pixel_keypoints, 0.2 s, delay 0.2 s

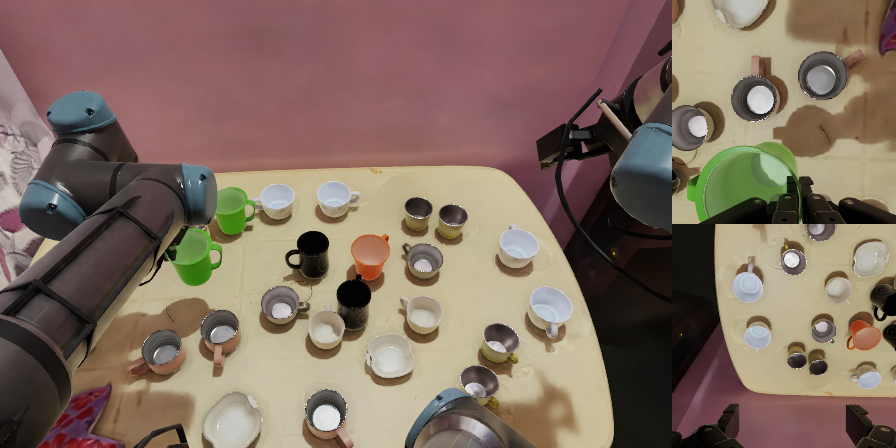R 315 -82 642, -4 19 98, -100 5 -5, 88. L -297 51 874, 12 63 77, -99 13 4, 5. Camera 880, 0 -64 -77

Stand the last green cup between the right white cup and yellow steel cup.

L305469489328537490339535490
